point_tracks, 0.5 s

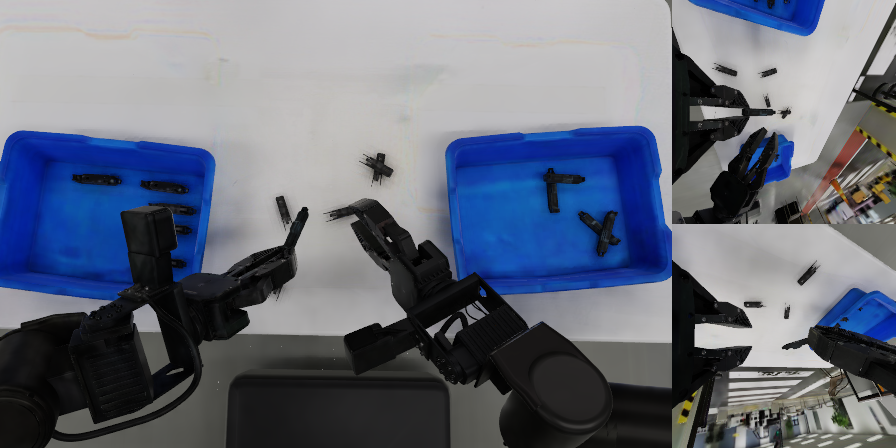R 35 -10 721, -49 -57 66, -10 -71 -70, 30. L -67 44 681, 54 -33 77, 82 4 -56, 13. Camera 851, 0 -14 -99
0: (413.2, 272.3, 0.643)
1: (362.8, 229.4, 0.739)
2: (360.3, 203.1, 0.704)
10: (216.8, 299.8, 0.589)
11: (293.7, 259.5, 0.672)
12: (273.9, 257.4, 0.690)

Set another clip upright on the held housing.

0: (387.4, 241.4, 0.644)
1: (356.6, 225.7, 0.760)
2: (349.1, 194.1, 0.739)
10: (239.3, 332.1, 0.601)
11: (291.4, 275.4, 0.695)
12: (277.8, 274.1, 0.702)
